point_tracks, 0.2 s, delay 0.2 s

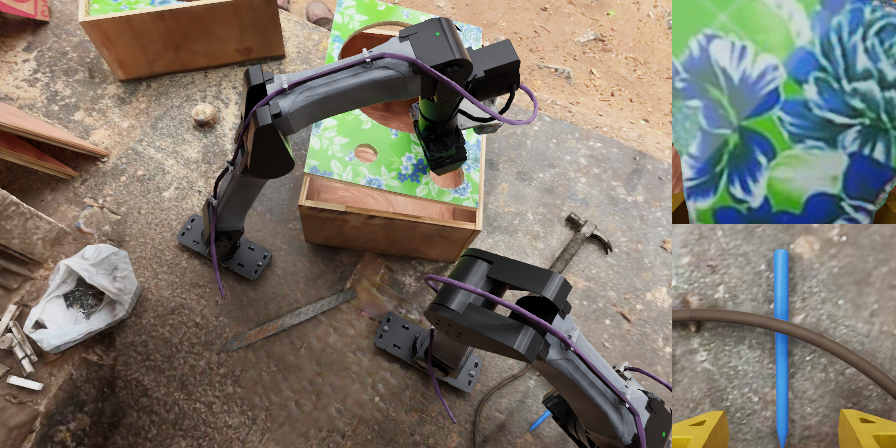R 393 311 718, 25 22 94, 61 72 -33, 39. L 175 -134 748, 20 27 94, 26 91 -32, 62. Camera 866, 0 -39 -92
0: (594.1, 426.2, 0.605)
1: (558.0, 395.5, 0.728)
2: (586.0, 425.7, 0.708)
10: (438.6, 110.9, 0.635)
11: (444.8, 167.4, 0.734)
12: (428.8, 127.2, 0.761)

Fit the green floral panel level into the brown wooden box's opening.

0: (594.1, 426.2, 0.605)
1: (557.7, 395.2, 0.728)
2: (586.2, 426.0, 0.708)
10: (434.5, 117.8, 0.644)
11: (441.5, 159.4, 0.751)
12: (433.9, 138.8, 0.763)
